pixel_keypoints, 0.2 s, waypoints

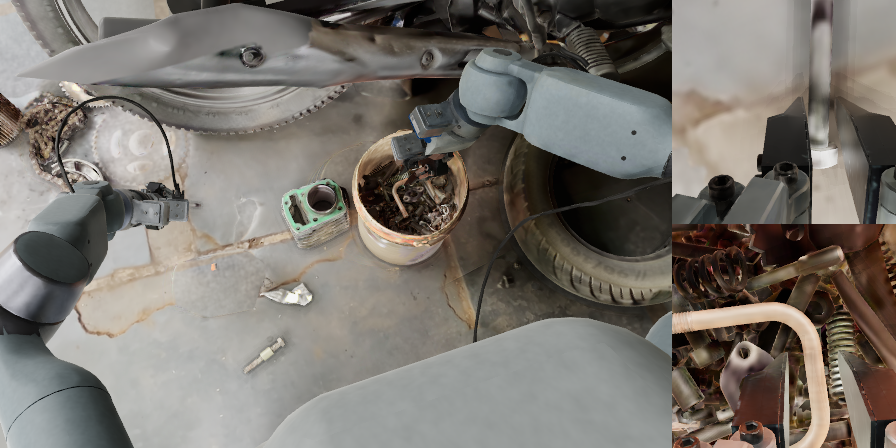R 128 -85 1075, -31 36 88, -31 -91 26, 22. L -331 -43 1236, 21 -8 97, -7 99 10, 13. Camera 1190, 0 -28 -96

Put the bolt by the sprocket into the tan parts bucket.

R599385500573448499565414501 L314473499343475499344461500
